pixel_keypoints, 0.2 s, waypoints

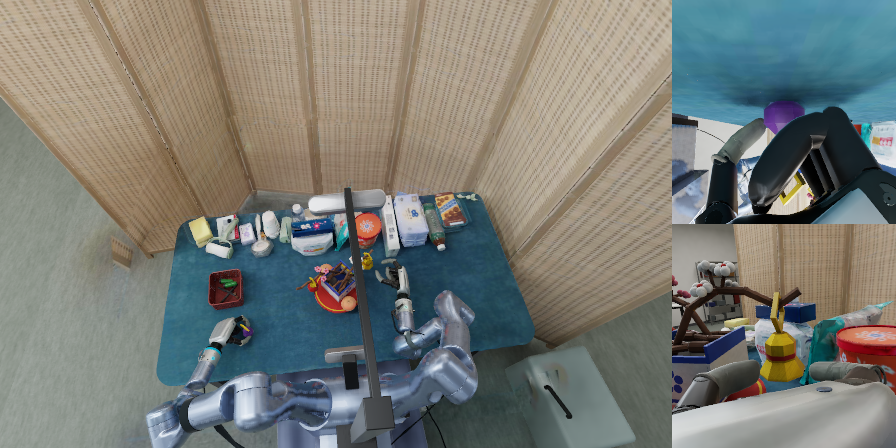R 164 162 1306, -82 -53 22, 56 -66 50, 39, tips -9 90 122, -22 127 146, -32 80 99, -43 85 79, -59 88 69. L -324 397 1301, 86 12 50, -19 -83 53, 34, tips 14 92 122, 34 127 144, 27 81 76, 46 85 70, 60 86 57. Camera 1324, -2 -54 -84

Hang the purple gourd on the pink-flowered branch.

R572592500539576498549555502t500500499i500500500l500500500 L380661500413656493413664507i500500500l500500500
